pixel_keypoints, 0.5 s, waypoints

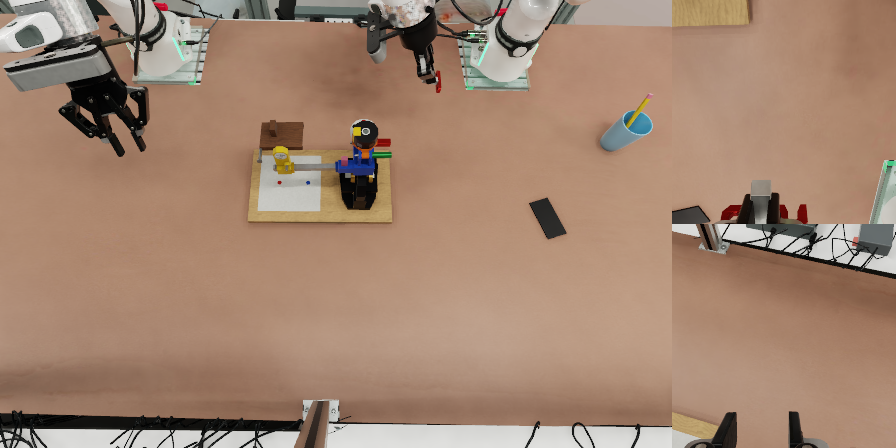R -364 -137 641, 16 78 61, -97 25 -7, 35. L 214 -335 821, 41 36 84, 6 -93 37, 12. Camera 936, 0 -32 -95

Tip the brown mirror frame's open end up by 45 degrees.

R258280502313378501279390501 L581215494592274492593285498
